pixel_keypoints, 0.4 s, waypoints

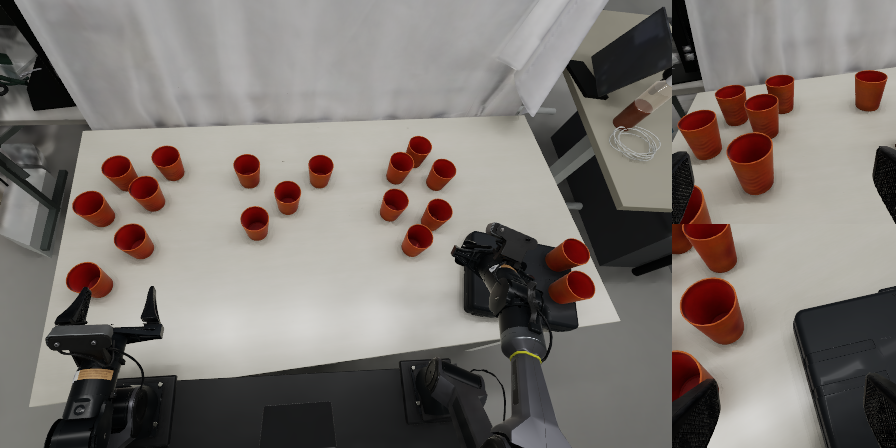R 324 65 776, 17 -26 95, 92 38 -6, 80. L -385 127 632, -11 -79 60, 98 2 21, 100. Camera 865, 11 -43 -90

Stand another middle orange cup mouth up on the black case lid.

R610564508562531489608526518 L266710500
